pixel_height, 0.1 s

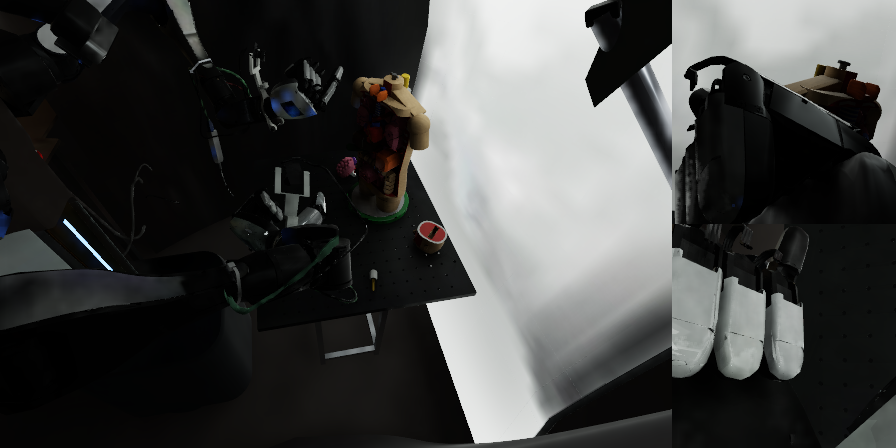R -90 459 450, 40 63 67, 91 -38 -18, 80, tips 46 133 77, 52 28 83, 28 80 14, 41 79 -2, 54 79 -14. L -38 365 775, 70 16 70, 71 -31 -64, 76, tips 35 -126 76, 36 -24 80, 23 -73 15, 37 -72 0, 52 -72 -12. Camera 630, -1 76 65, 100 2 0

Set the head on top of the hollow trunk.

R288208160494488487498t500500500i500500500 L322072265500500500506t500501500i500499500l500500500
